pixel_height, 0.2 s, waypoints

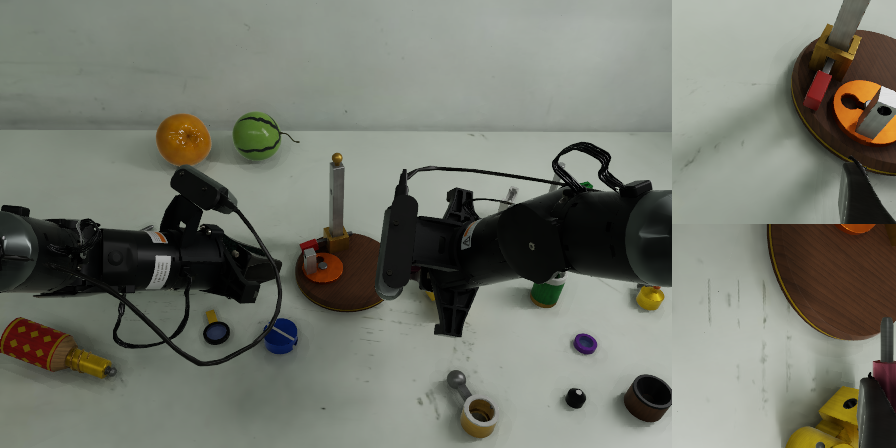R 99 452 423, -28 78 55, 13 -54 83, 10. L -78 468 447, 68 54 50, 66 -15 -73, 24. Camera 527, 1 67 74, 100 -1 0

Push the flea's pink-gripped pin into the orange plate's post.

R403263073521483497498 L264263056500500502501
